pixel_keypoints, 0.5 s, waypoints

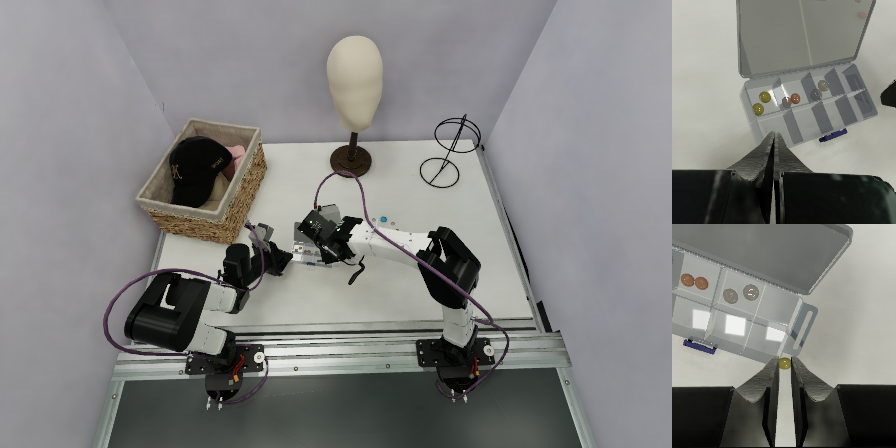R -9 94 992, -8 6 100, 98 -20 9, 10. L -141 93 1007, 59 -46 66, 80 21 -57, 0. Camera 945, 0 -53 -85

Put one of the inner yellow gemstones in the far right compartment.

R498530506490527506497525505 L423584504455553509450551508
